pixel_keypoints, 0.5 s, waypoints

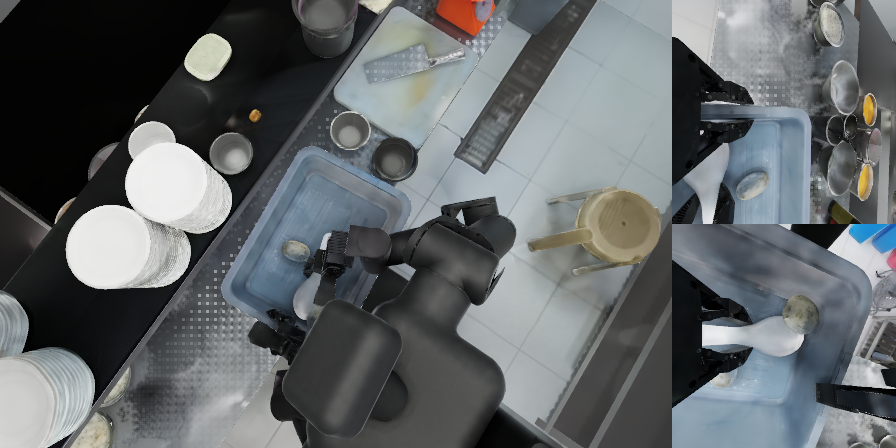R -55 155 1186, -25 35 90, -95 -27 -16, 45. L -191 272 1116, -51 -16 85, 48 -87 12, 30. Camera 1260, 0 -14 -99

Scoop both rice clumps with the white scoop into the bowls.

R490564501486581498480579504 L450669500435638499431648502
